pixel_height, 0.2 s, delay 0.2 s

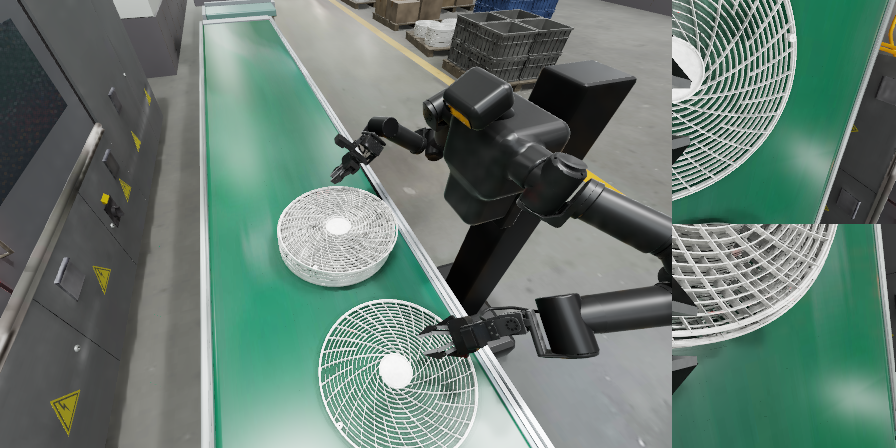R -10 809 1053, -69 72 -6, -8 0 100, 28. L 227 766 316, -76 64 5, -24 -36 90, 34. Camera 973, 0 72 69, 100 0 0

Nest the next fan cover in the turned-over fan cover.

R334178164500500500499 L408324199492505498501
